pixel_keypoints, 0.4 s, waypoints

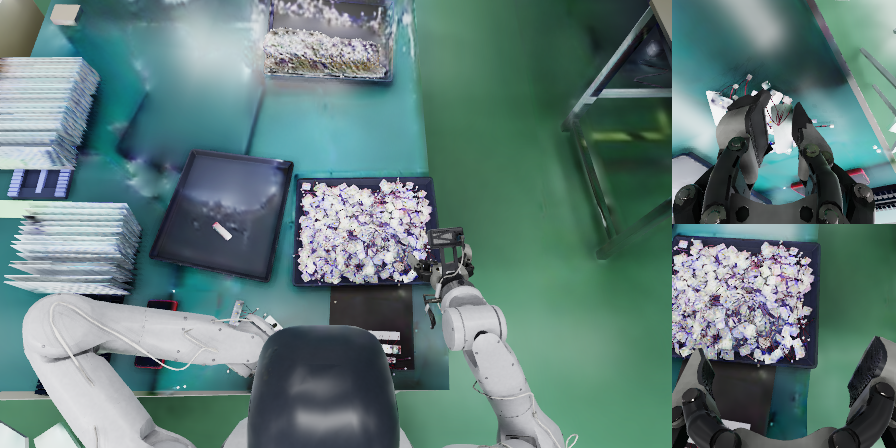R 227 64 1065, -11 -52 85, 99 -10 7, 121. L -172 330 1120, 0 40 92, -58 74 -33, 17. Camera 1220, 0 -41 -91

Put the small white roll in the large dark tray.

L414598539421618541426602537
